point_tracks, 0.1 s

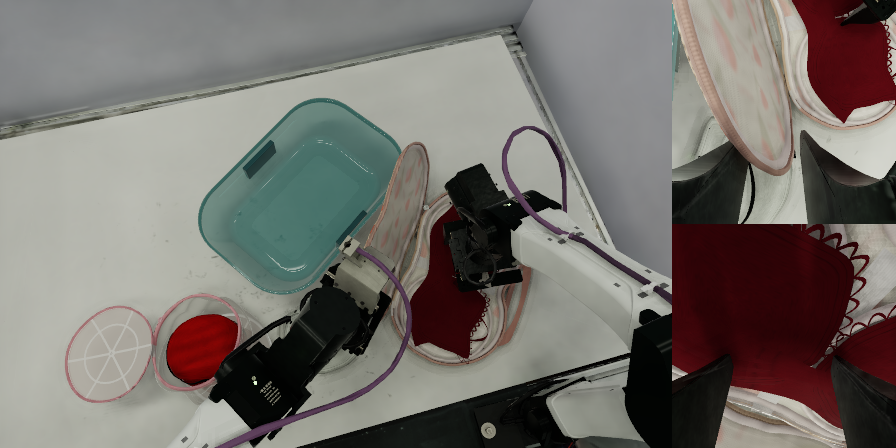R 215 67 785, 16 24 96, 16 95 -27, 71. L 43 118 653, 55 -36 75, 79 52 -33, 39. Camera 792, 0 -33 -94
0: (463.7, 248.6, 0.670)
1: (449.9, 236.9, 0.797)
2: (461.7, 286.0, 0.773)
10: (318.3, 349.0, 0.562)
11: (381.0, 314.1, 0.643)
12: (349.1, 291.5, 0.663)

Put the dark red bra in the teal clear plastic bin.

0: (462.2, 249.4, 0.677)
1: (451.5, 249.0, 0.798)
2: (457.9, 275.8, 0.784)
10: (322.3, 342.2, 0.565)
11: (384.0, 307.7, 0.646)
12: (352.1, 285.6, 0.665)
